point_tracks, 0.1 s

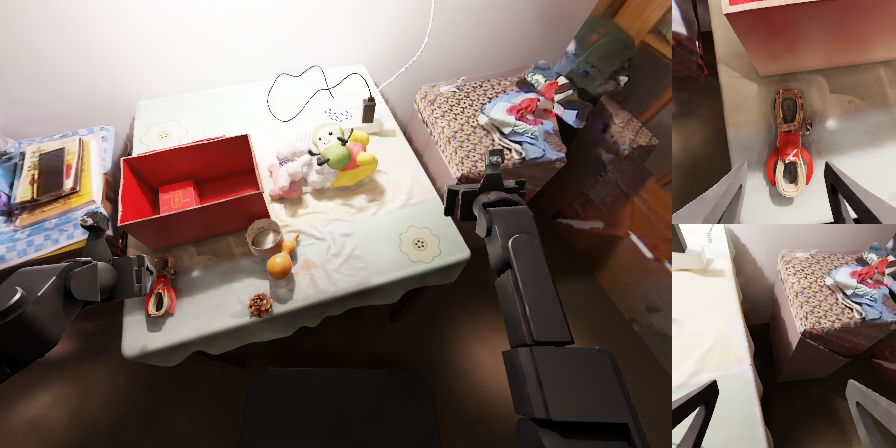R 295 -77 640, 10 -46 88, 99 -6 -14, 99. L -368 95 546, -6 8 99, 99 -11 7, 58. Base. Camera 621, 1 -50 -86
0: (494.7, 211.9, 0.534)
1: (444.9, 190.2, 0.648)
2: (503.6, 186.0, 0.631)
10: (83.4, 283.3, 0.427)
11: (156.6, 273.2, 0.549)
12: (112.3, 278.3, 0.543)
base: (0.000, 0.000, 0.000)

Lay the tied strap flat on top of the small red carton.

0: (494.8, 211.9, 0.534)
1: (445.0, 190.3, 0.648)
2: (503.7, 186.1, 0.631)
10: (85.4, 285.9, 0.428)
11: (158.2, 275.8, 0.550)
12: (113.7, 281.0, 0.545)
